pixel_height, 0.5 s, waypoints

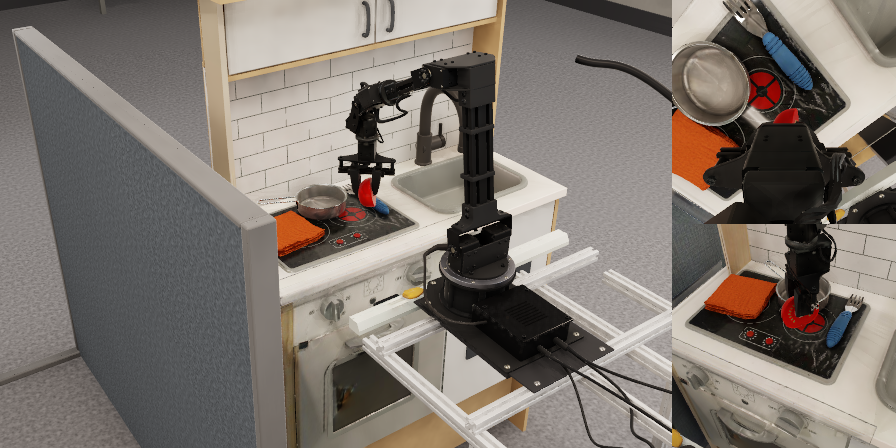R 50 678 1313, 1 100 0, 99 -1 -15, 24. Camera 755, 0 50 87, 100 1 0

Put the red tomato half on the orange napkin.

R296190092502500502489
